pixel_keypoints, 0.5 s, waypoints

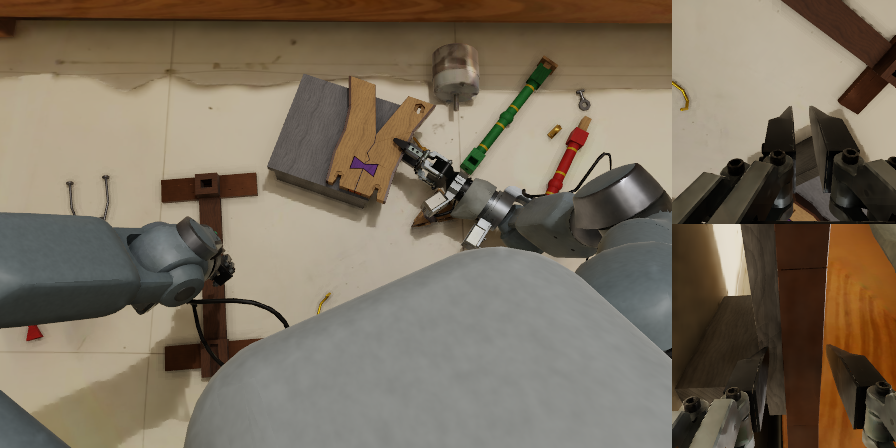R 121 -153 1154, -81 -57 12, 0 -21 -98, 39. L -190 53 1005, 6 2 100, -63 -77 5, 11. Camera 1203, 0 -22 -98

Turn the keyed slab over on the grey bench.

R611436498560389490562380509 L370550500385537500394554500
